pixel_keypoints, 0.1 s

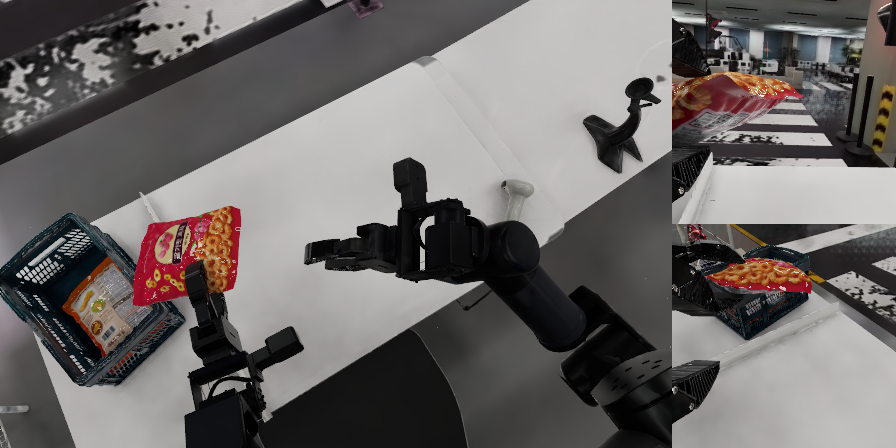R -26 59 780, -72 17 67, 69 26 68, 40. L -236 89 825, -34 -77 54, 16 52 84, 60. Camera 1068, 0 -32 -95

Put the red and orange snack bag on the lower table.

R531531500464546497487559493 L396670509390593506376565514
